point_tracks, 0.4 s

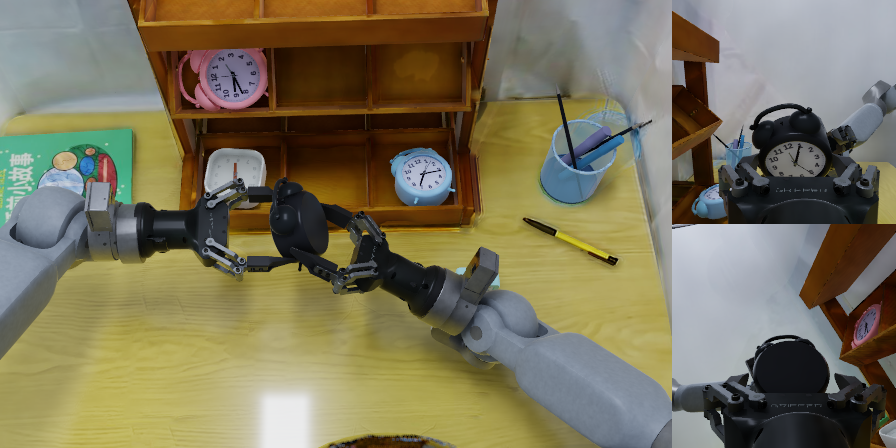R -45 1 1059, -88 -46 -13, 17 -57 81, 101. L -55 5 1062, 100 -2 3, 3 89 -46, 86. Camera 1167, 0 -45 -89
0: (383.7, 268.3, 1.075)
1: (289.2, 253.4, 1.011)
2: (309.6, 198.2, 1.108)
10: (195.3, 229.5, 1.059)
11: (292.0, 266.5, 1.038)
12: (291.7, 191.0, 1.086)

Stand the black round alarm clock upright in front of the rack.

0: (416.4, 286.0, 1.080)
1: (324.0, 271.3, 1.016)
2: (342.4, 215.2, 1.115)
10: (195.4, 229.6, 1.059)
11: (292.0, 251.2, 1.047)
12: (291.8, 205.1, 1.077)
